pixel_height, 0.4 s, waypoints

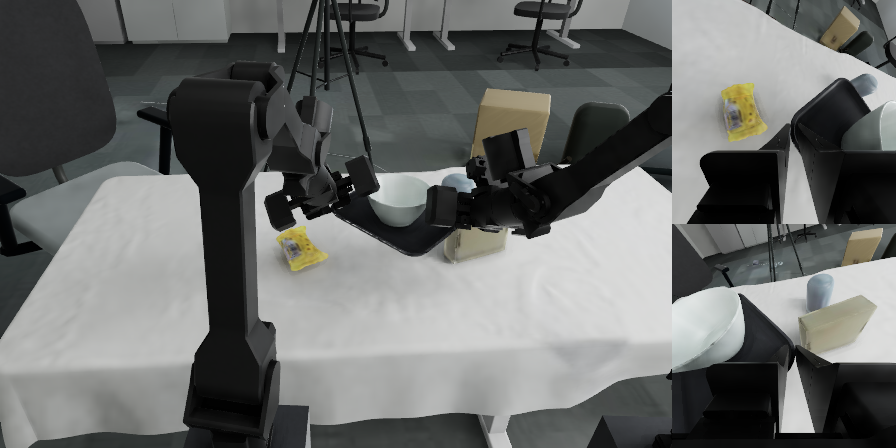R 220 470 726, -23 60 76, 97 21 13, 7. L -6 469 751, 22 75 62, 92 -38 13, 6. Camera 612, 0 56 83, 100 -1 0

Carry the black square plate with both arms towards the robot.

R471237116499500500493 L339227117500500499494
